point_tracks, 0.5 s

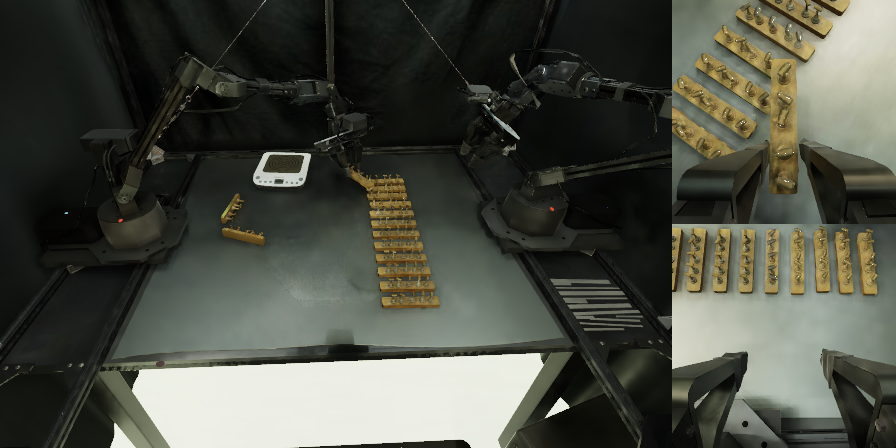R 319 -163 894, -57 65 50, -3 -63 78, 54. L 45 -145 1024, 34 92 17, -81 38 -45, 22. Camera 588, -1 -79 -62
0: (508.5, 116.6, 0.834)
1: (473.4, 163.9, 0.865)
2: (464.0, 149.0, 0.923)
10: (337.5, 129.4, 1.004)
11: (346.3, 174.0, 1.015)
12: (358.3, 169.1, 1.034)

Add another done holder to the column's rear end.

0: (508.6, 116.5, 0.834)
1: (473.4, 163.9, 0.865)
2: (463.9, 148.9, 0.923)
10: (341.8, 128.2, 1.021)
11: (360.8, 167.5, 1.051)
12: (363.9, 164.4, 1.064)
